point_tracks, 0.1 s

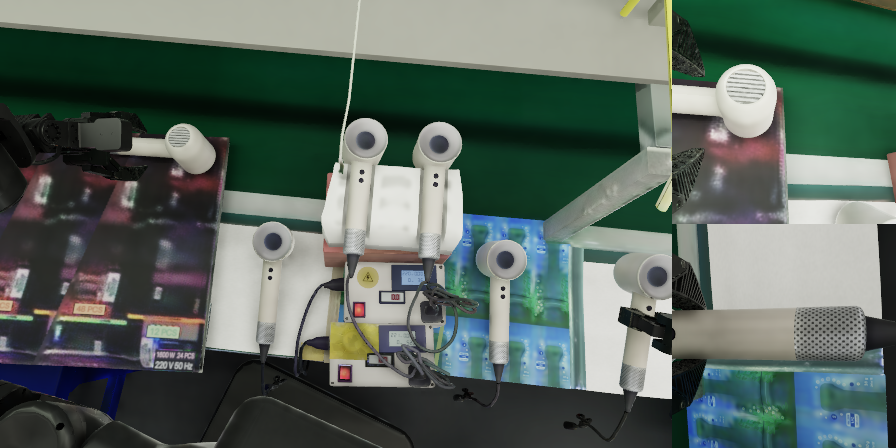R 546 162 986, 2 -9 100, -99 -15 1, 38. L -363 -141 1033, 36 -4 93, 0 100 4, 61. Camera 1148, 0 -28 -96
0: (678.1, 333.0, 0.867)
1: (653.8, 316.1, 0.986)
2: (621.9, 311.4, 0.987)
10: (95.6, 143.1, 0.922)
11: (144.6, 171.0, 1.035)
12: (144.1, 128.1, 1.032)

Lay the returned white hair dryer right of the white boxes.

0: (671.9, 333.4, 0.909)
1: (641.2, 317.1, 1.029)
2: (630.4, 315.9, 1.029)
10: (91.5, 140.5, 0.951)
11: (136.1, 165.4, 1.069)
12: (137.0, 123.7, 1.061)
